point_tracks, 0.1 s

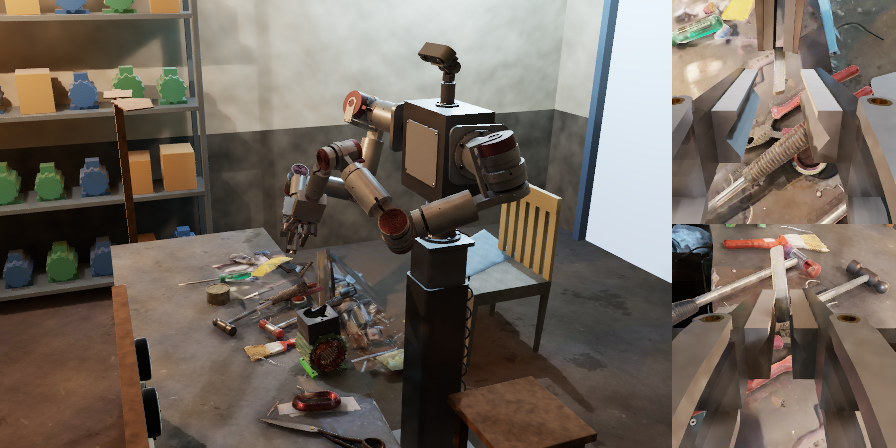R -137 74 2011, -3 73 -69, -98 -15 -11, 8. L -118 50 1941, -26 63 73, 96 17 20, 24. Camera 899, 0 -94 -34
0: (294.6, 219.7, 2.093)
1: (296.1, 248.5, 2.012)
2: (287.2, 247.2, 2.009)
10: (305.8, 215.3, 1.853)
11: (303.8, 242.2, 1.945)
12: (289.2, 239.7, 1.936)

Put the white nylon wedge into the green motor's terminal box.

0: (294.6, 219.8, 2.093)
1: (294.9, 248.3, 2.012)
2: (288.4, 247.4, 2.010)
10: (303.5, 220.9, 1.869)
11: (301.7, 247.2, 1.962)
12: (286.9, 244.7, 1.953)
